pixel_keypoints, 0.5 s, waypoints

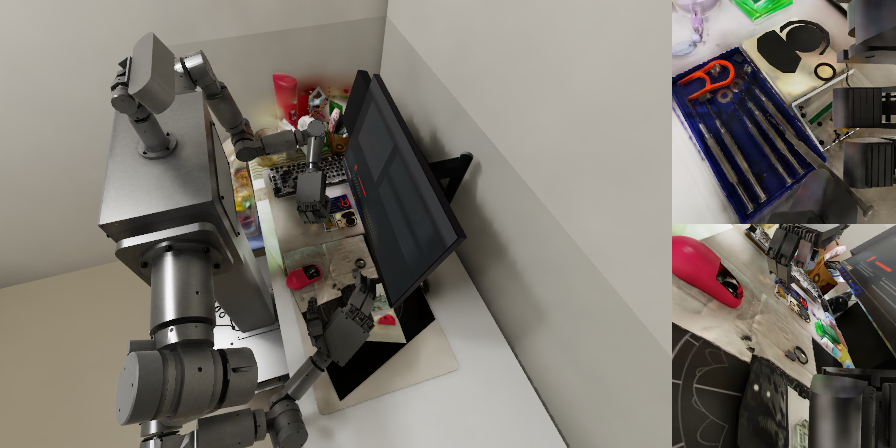R 2 196 874, -23 -45 86, -95 29 -10, 110, tips -62 -34 151, -96 -159 147, -71 -179 144, -6 -90 64. L -65 -43 1175, 24 31 92, 32 87 -38, 5, tips -58 98 110, -55 110 109, -29 126 115, -11 105 32. Camera 973, 0 -57 -82

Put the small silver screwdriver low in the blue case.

R512658500525597501476622500t500499500i500501500m500500500r500500500 L475456507486478508485474505t500500500i500500500m500499500r500500500
